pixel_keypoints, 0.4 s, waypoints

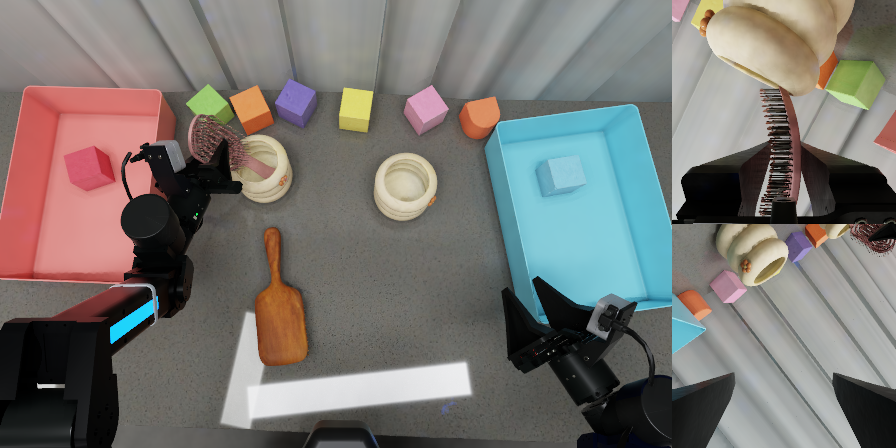R 247 88 617, -44 -80 40, -77 11 -63, 76. L -189 -122 751, 30 -86 41, -87 -6 49, 27. Camera 855, -2 -20 -98

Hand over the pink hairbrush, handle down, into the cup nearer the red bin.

R747727501706589503667612498 L350482501363387514403386488
